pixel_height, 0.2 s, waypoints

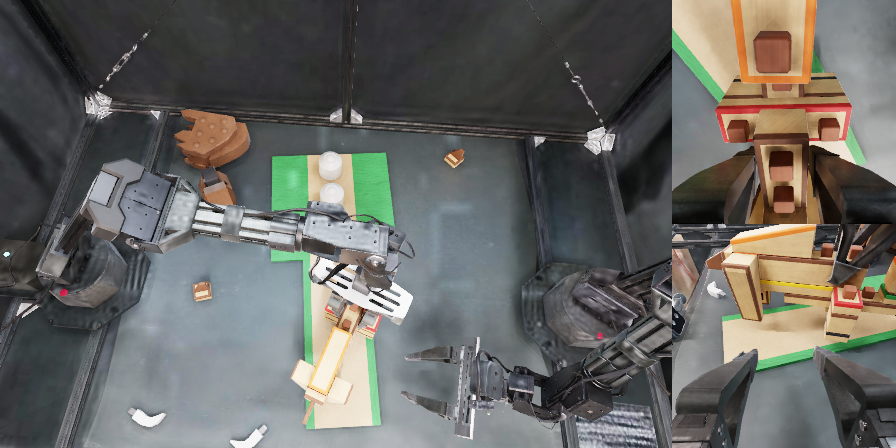R 132 782 103, -94 26 20, 21 -1 98, 48. L 35 751 193, -11 98 -15, 89 3 -45, 31. Camera 867, 1 90 44, 100 -1 0

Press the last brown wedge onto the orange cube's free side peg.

R406369084498505500499 L349329115497503500469
